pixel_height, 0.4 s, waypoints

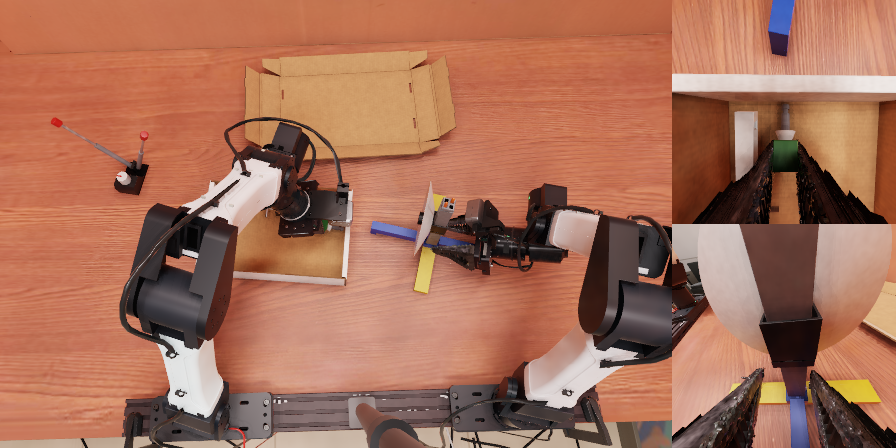R 181 817 255, -93 32 19, 24 11 97, 45. L -45 860 295, 38 92 -6, -8 -3 -100, 19. Camera 885, -1 95 33, 100 1 0

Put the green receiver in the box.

R447230080514500505501 L319224024500499500494
